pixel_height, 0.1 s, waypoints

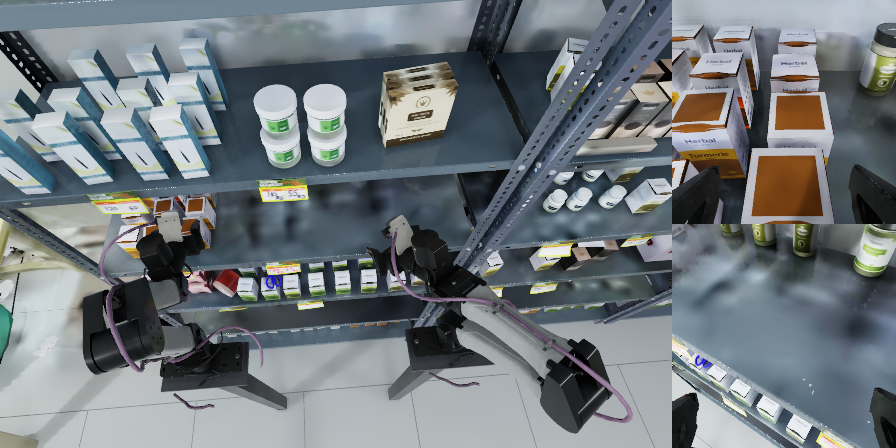R 106 818 429, -52 48 71, 80 0 59, 89. L -435 840 496, -11 32 94, 99 2 11, 67. Camera 974, -2 86 51, 100 2 0

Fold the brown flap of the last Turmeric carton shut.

R385241158500500501501 L184236122479501495513
